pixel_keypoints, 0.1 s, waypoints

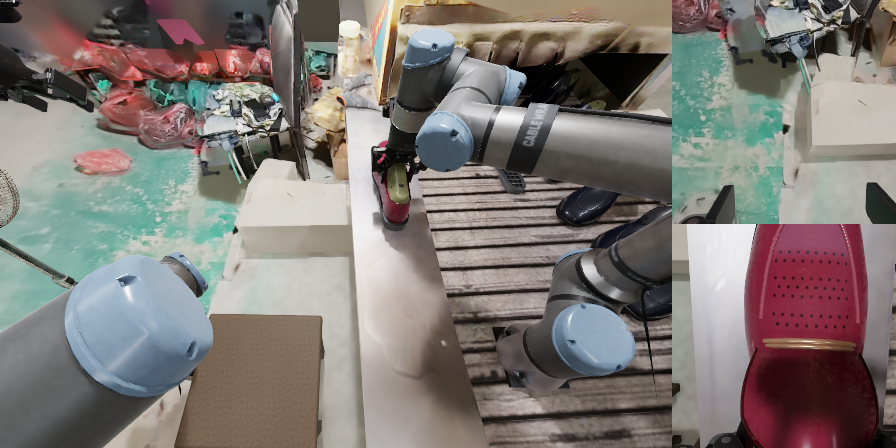R 152 -115 700, 0 56 83, 100 -2 2, 67. L -528 -230 543, -2 9 100, 100 1 2, 88. Camera 1024, 0 -56 -83

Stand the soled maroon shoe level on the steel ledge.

R565380511546437510564435509
